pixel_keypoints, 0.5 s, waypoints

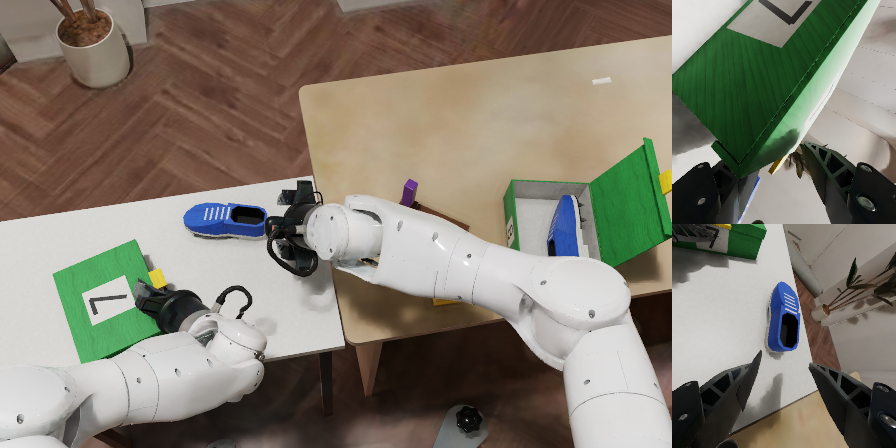R -106 -4 1104, -49 -6 87, 2 -100 -5, 58. L -319 105 1073, -66 -34 67, -60 -30 -74, 44. Camera 1051, 0 -48 -88

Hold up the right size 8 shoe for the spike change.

R453509510422531506426470508 L351636500301584500331597500
